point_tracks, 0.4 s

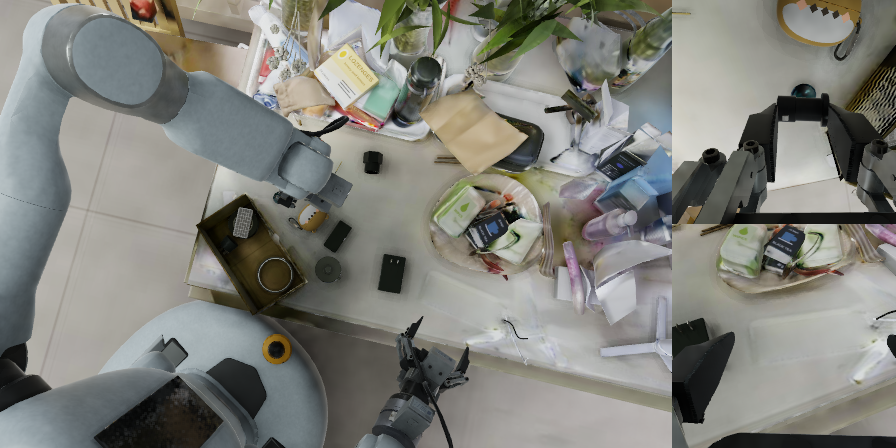R 204 203 1062, 46 -58 67, 83 55 -9, 98. L -89 -64 1149, -12 10 99, -46 88 -15, 33. Camera 1220, -1 -13 -99
0: (421.3, 381.0, 0.981)
1: (418.1, 314.1, 1.067)
2: (471.4, 350.3, 1.056)
10: (295.4, 182.0, 1.030)
11: (286.1, 203.6, 1.145)
12: (298.3, 181.0, 1.153)

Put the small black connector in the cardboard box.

10: (276.9, 213.1, 0.987)
11: (272.8, 231.0, 1.101)
12: (274.4, 221.0, 1.105)
